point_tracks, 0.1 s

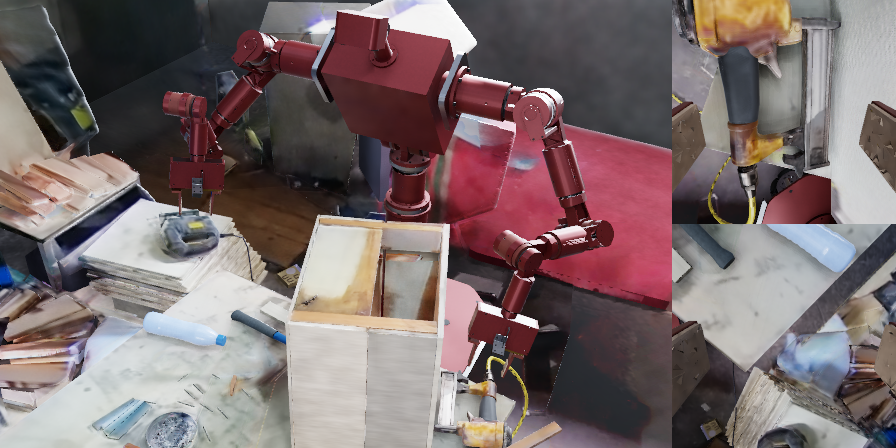R -381 -38 2076, -10 93 35, -97 -2 -22, 74. L 355 332 1792, -26 88 39, -95 -30 5, 74. Camera 1450, 0 -83 -56
0: (197.3, 167.7, 2.033)
1: (213.1, 210.4, 2.086)
2: (177.9, 209.4, 2.065)
10: (505.1, 322.8, 1.745)
11: (468.1, 359.1, 1.795)
12: (506.7, 371.6, 1.790)

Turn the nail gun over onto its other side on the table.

0: (198.4, 168.2, 2.035)
1: (214.1, 210.8, 2.088)
2: (179.1, 209.9, 2.067)
10: (510.9, 331.1, 1.768)
11: (473.3, 367.3, 1.811)
12: (511.1, 380.0, 1.809)
